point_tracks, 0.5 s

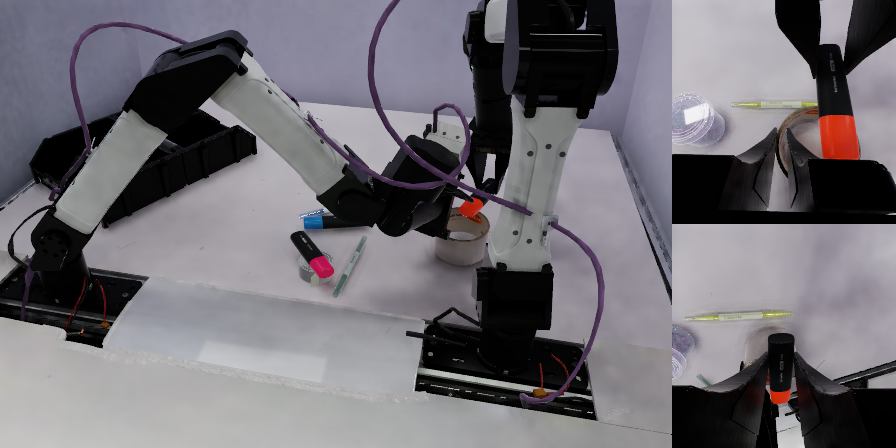R 244 -67 932, 21 74 64, 83 21 -52, 25. L 171 -19 930, 54 -21 82, 83 33 -46, 9. Camera 571, 0 -82 -57
0: (485.6, 117.7, 0.855)
1: (475.7, 179.6, 0.944)
2: (503.3, 184.5, 0.921)
10: (410.9, 228.3, 0.832)
11: (452.1, 214.8, 0.924)
12: (435.2, 208.8, 0.937)

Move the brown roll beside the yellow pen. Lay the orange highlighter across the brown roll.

0: (482.0, 124.4, 0.860)
1: (481.1, 187.4, 0.941)
2: (493.1, 189.5, 0.930)
10: (410.6, 227.2, 0.832)
11: (448.7, 212.3, 0.926)
12: (437.2, 208.3, 0.935)
